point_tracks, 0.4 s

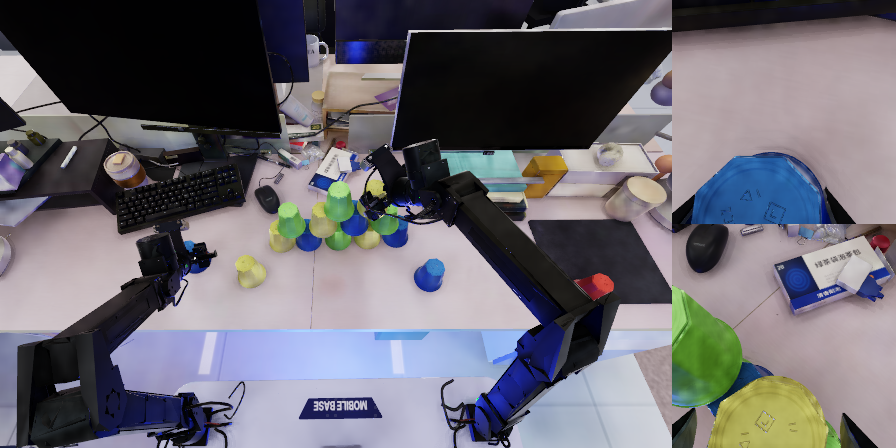R 89 -72 736, -47 -8 88, 74 -57 35, 70. L -380 74 837, -15 -22 96, 98 -19 11, 54. Camera 805, 0 -53 -85
0: (410.1, 191.8, 0.631)
1: (360.7, 203.2, 0.721)
2: (388.4, 182.0, 0.752)
10: (174.3, 268.7, 0.722)
11: (204.2, 249.7, 0.841)
12: (175.1, 255.4, 0.833)

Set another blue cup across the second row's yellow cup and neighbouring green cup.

0: (425.6, 192.7, 0.594)
1: (371.5, 204.6, 0.684)
2: (400.6, 182.3, 0.715)
10: (168.3, 257.5, 0.671)
11: (200.4, 240.1, 0.790)
12: (175.5, 243.5, 0.786)
